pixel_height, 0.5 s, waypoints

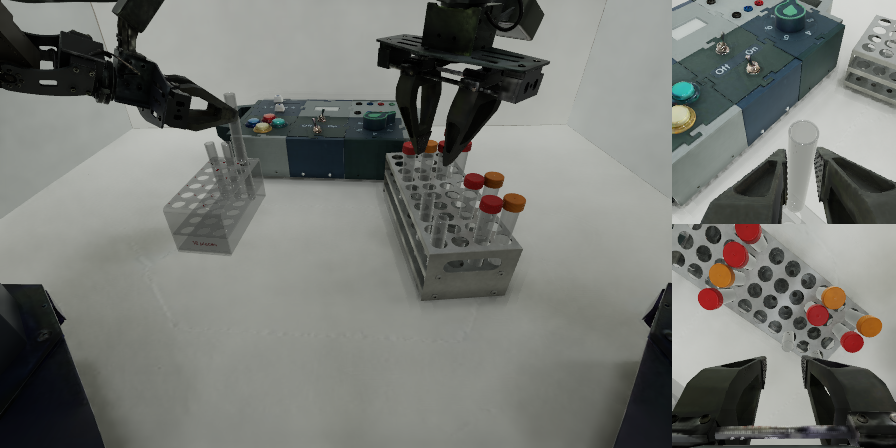R 100 154 338, -2 100 2, 64 3 -77, 29. L -151 152 458, 73 43 53, 58 0 -81, 14. Camera 313, -1 60 80, 100 2 0

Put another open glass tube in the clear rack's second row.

R438159148497500497501 L222113161500499500486
